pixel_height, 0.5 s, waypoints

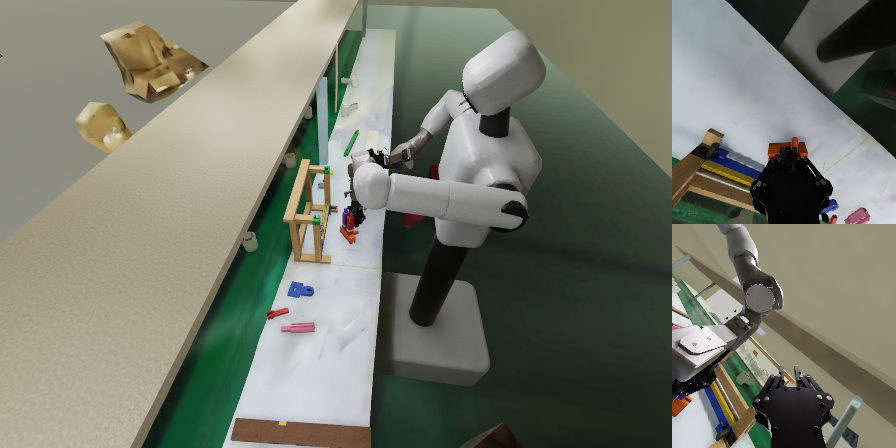R 95 655 996, -76 -40 -52, -13 -68 72, 19. L 78 848 844, -2 100 -1, 52 0 -85, 13. Camera 906, 0 71 70, 100 0 0

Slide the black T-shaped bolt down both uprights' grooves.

R360160251500500500501 L355224058500500500510
